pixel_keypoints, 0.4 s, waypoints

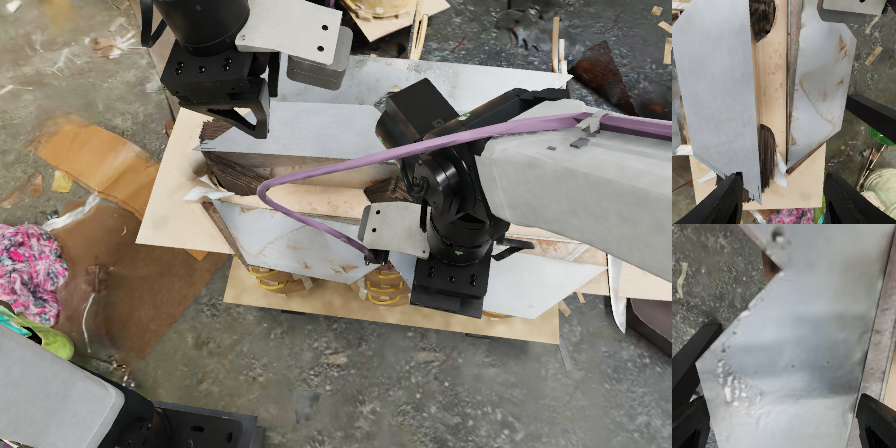R 125 49 528, 11 39 91, 23 -90 36, 75. L -67 -106 423, 24 44 87, -14 90 -42, 41. Camera 542, -8 -39 -92

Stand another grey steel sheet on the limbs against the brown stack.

R627493471608600495619491474 L361151500418368498433282502
